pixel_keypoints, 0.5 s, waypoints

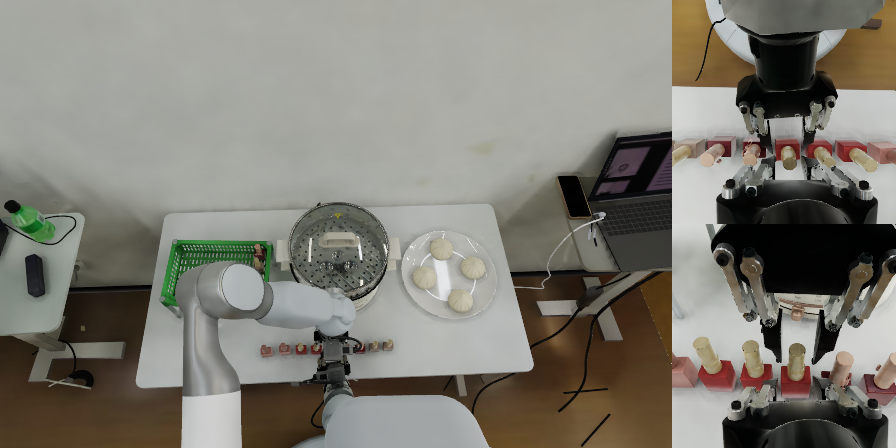R -15 381 1299, -9 -26 96, 99 -10 7, 39. L -16 354 1263, -2 49 87, -100 3 -3, 31. Camera 1348, 1 -49 -87

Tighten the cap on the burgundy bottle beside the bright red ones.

R499728493487693494504690494 L495663500485685496504674504
